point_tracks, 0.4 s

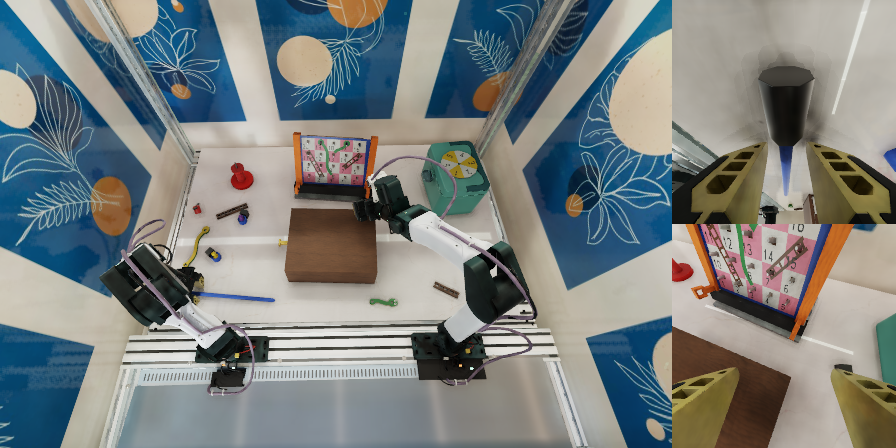R 116 -69 985, -22 -27 94, 94 -30 14, 89. L -426 213 988, 26 50 82, 8 -86 50, 37. Camera 973, -1 -50 -87
0: (388.5, 210.5, 0.873)
1: (357.2, 206.7, 0.977)
2: (390.0, 196.3, 0.992)
10: (171.4, 279.2, 0.889)
11: (200.8, 284.2, 1.002)
12: (195.4, 302.2, 0.974)

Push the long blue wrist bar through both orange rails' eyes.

0: (389.5, 208.4, 0.863)
1: (357.2, 204.0, 0.966)
2: (390.5, 193.8, 0.983)
10: (171.3, 278.7, 0.889)
11: (200.4, 284.5, 1.001)
12: (195.3, 301.2, 0.975)
